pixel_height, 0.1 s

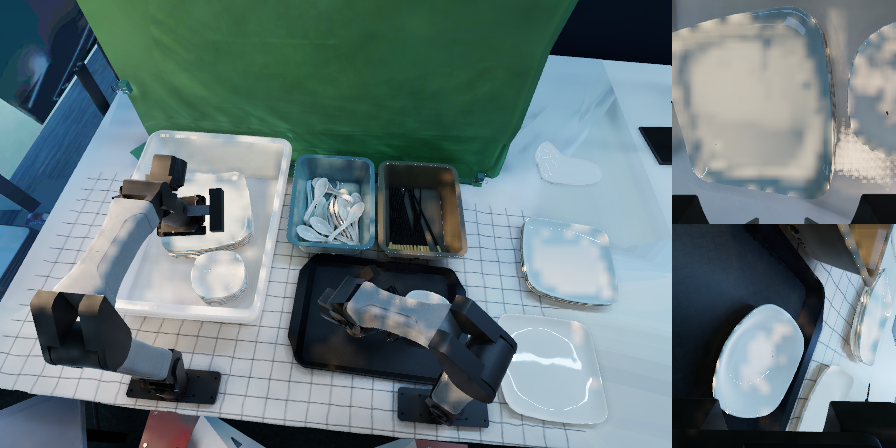R 207 862 248, 68 64 35, 58 -76 27, 22. L -365 794 471, -3 93 35, 7 36 -93, 35. Camera 966, 2 86 51, 100 -3 0

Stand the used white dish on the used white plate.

R403331097494500506501 L172223172500500500499
